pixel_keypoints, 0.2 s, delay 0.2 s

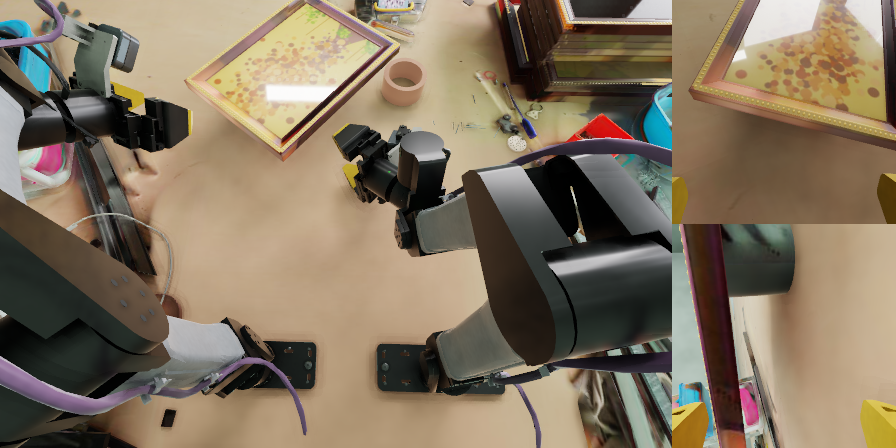R 16 -130 584, -63 -54 56, 25 54 80, 74. L -258 -173 468, 43 -40 81, 88 38 -28, 92. Camera 570, -1 -35 -94

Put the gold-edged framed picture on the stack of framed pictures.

R553434489509342471514396475 L221340478341342505276306479
